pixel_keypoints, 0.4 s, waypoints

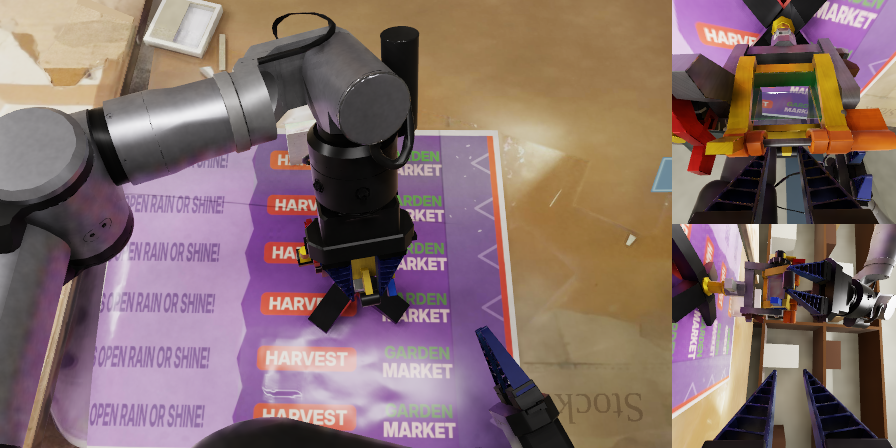R 178 135 663, -49 -84 24, -7 -24 -97, 32. L 37 81 678, 9 72 68, 98 -18 6, 33. Camera 862, 0 -34 -94

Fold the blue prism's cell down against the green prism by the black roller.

R704804500642668503650666497 L524467471553572475506585475
